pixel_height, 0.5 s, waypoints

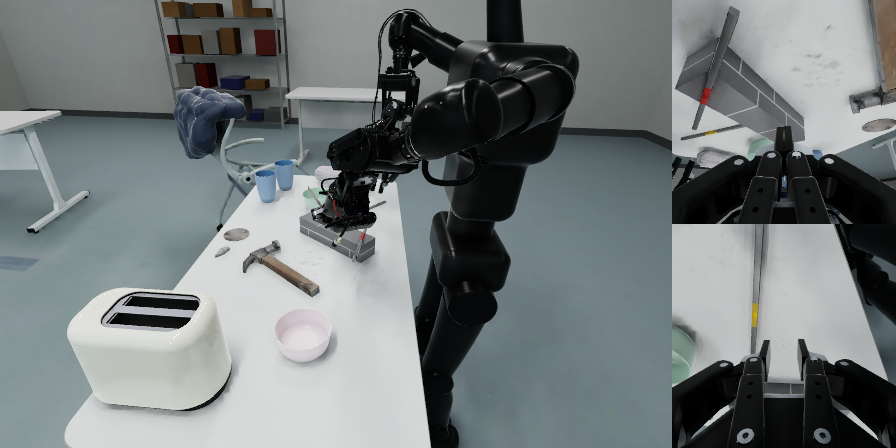R 139 477 1122, -23 93 -28, 78 0 -62, 29. L -7 433 791, -17 79 59, -96 0 -28, 3. Camera 572, 0 48 88, 100 0 0

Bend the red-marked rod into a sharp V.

R367210102498451501506 L333224139500500500497
